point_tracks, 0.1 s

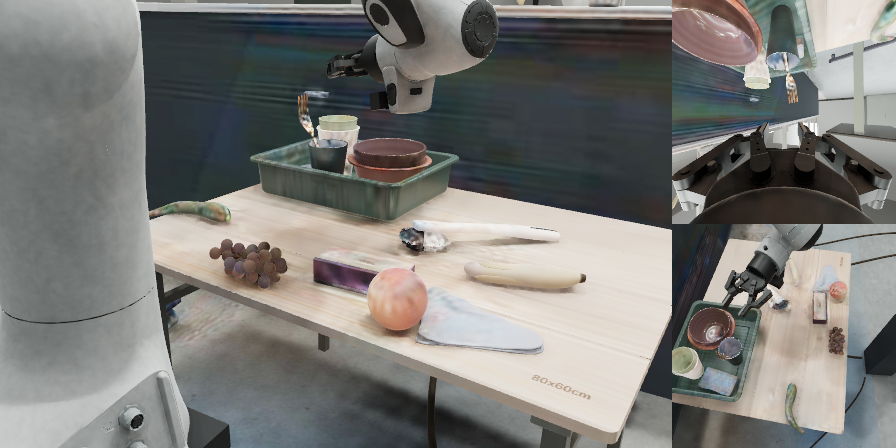R 20 -262 1029, -48 -7 87, -87 16 -47, 46. Camera 363, 0 -94 -35
0: (386.9, 57.9, 0.925)
1: (364.1, 69.1, 1.045)
2: (330.6, 70.8, 1.014)

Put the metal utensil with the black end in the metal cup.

done
